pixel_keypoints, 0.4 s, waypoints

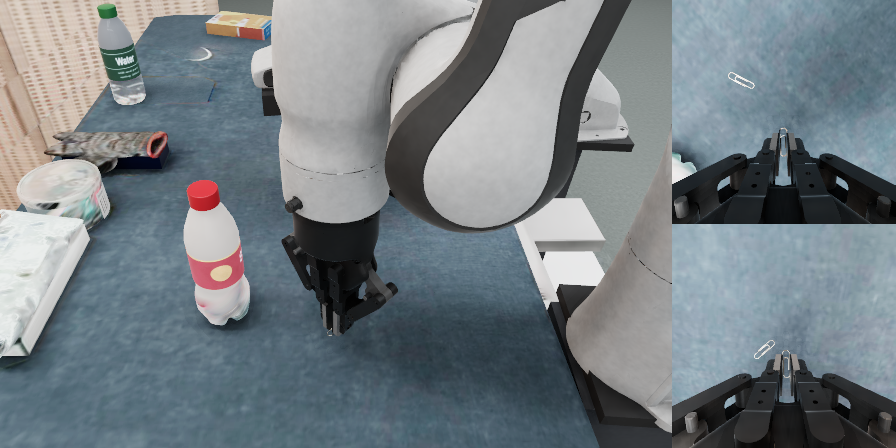R -10 -56 726, 0 77 63, -12 -63 77, 7. L 1 92 537, 1 77 64, 74 43 -52, 6. Camera 468, 0 -77 -64

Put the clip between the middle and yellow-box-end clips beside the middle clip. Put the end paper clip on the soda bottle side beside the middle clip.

R484338508488468500485442516 L514450549519593546506578541
